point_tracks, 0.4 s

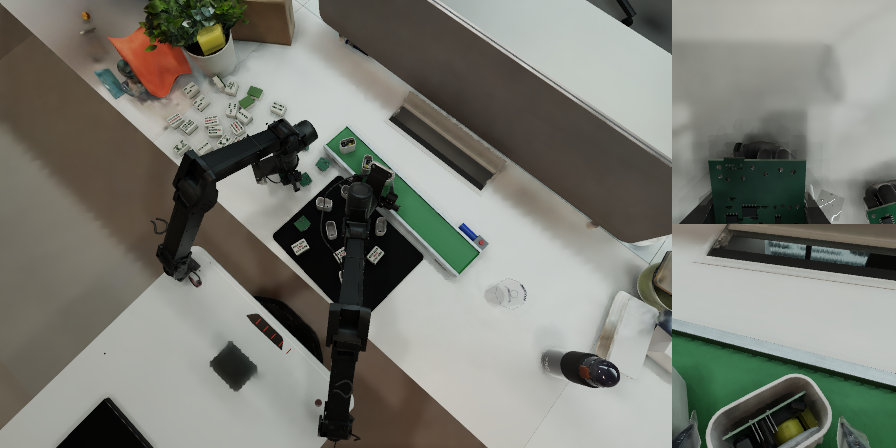R 133 -127 1072, 45 -60 66, 86 48 -15, 65. L -145 -153 1122, -8 27 96, -33 -92 23, 38. Camera 1071, 0 -24 -97
0: (365.1, 204.1, 0.993)
1: (368.6, 174.3, 1.078)
2: (394.0, 187.7, 1.066)
10: (287.3, 157.2, 1.007)
11: (286.3, 166.3, 1.129)
12: (291.8, 182.8, 1.115)

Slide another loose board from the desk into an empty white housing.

0: (363.4, 206.6, 0.974)
1: (366.5, 177.1, 1.063)
2: (393.1, 190.4, 1.048)
10: (285.4, 153.5, 0.980)
11: (284.4, 165.2, 1.100)
12: (288.9, 178.8, 1.089)
